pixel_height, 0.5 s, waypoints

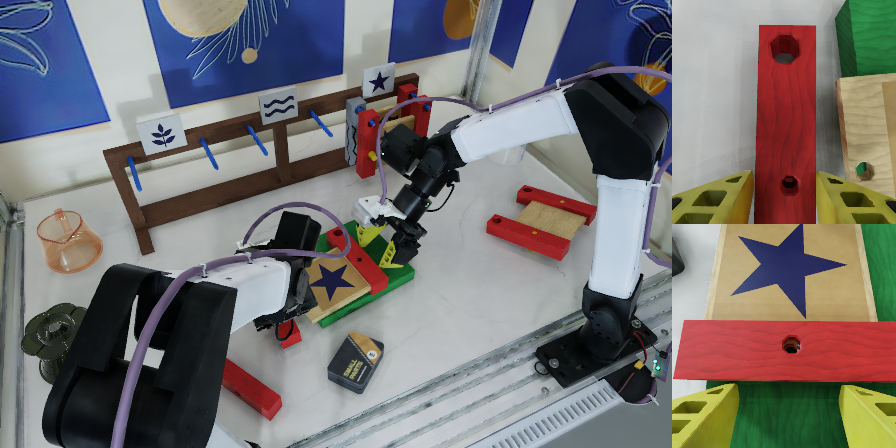R 72 639 571, -54 77 -35, -54 0 84, 55. L -96 650 461, -16 87 47, 90 -7 44, 32. Camera 693, 0 70 71, 100 0 0

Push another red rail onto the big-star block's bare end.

R374253054501500499501 L281298047503500499468
